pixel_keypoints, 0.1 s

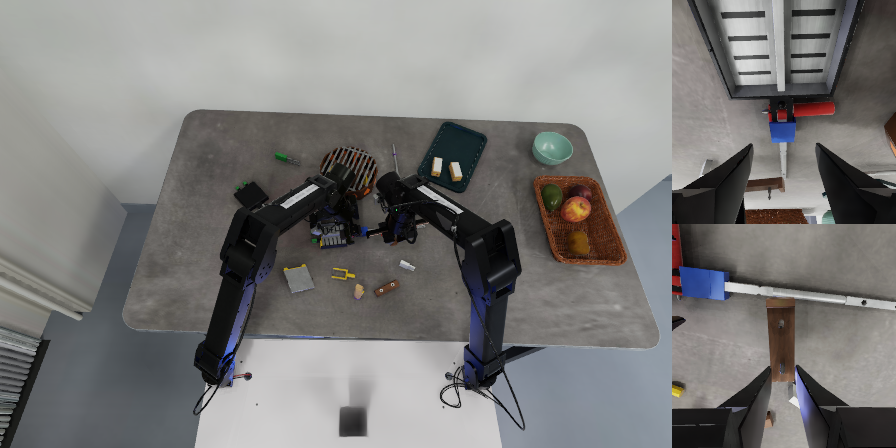R 160 48 1036, -2 51 86, 97 -20 14, 19. L 62 4 1066, 46 37 81, -11 -88 47, 50. Camera 979, 2 -49 -87

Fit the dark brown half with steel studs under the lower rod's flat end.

R569486502558520504565520500 L504479506521490503524519506
